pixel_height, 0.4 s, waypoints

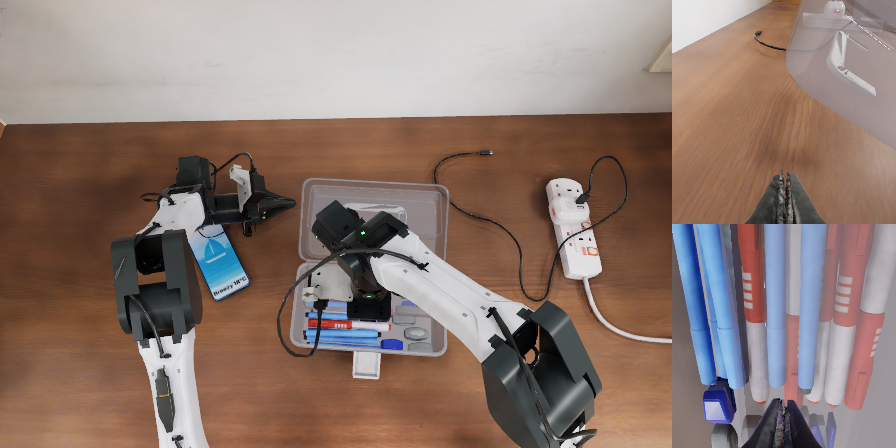R 40 802 247, 1 100 -2, 6 2 100, 0. L -109 832 464, 97 17 19, 19 -2 -98, 0. Camera 878, -2 89 45, 100 2 0

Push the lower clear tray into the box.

R370333066500503500500 L287204045500499500500
